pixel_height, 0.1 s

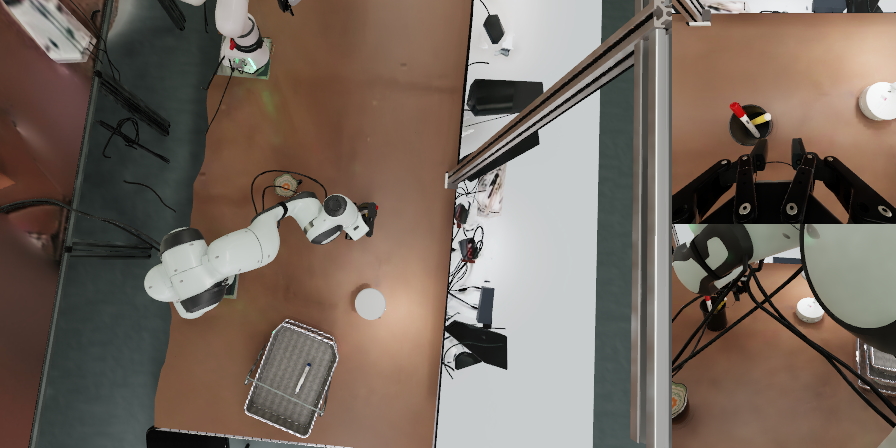R 82 1356 130, 29 95 -9, -12 -5 -99, 31. Camera 1531, 0 100 10, 100 0 0

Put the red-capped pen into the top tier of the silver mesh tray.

R360218172503489502501
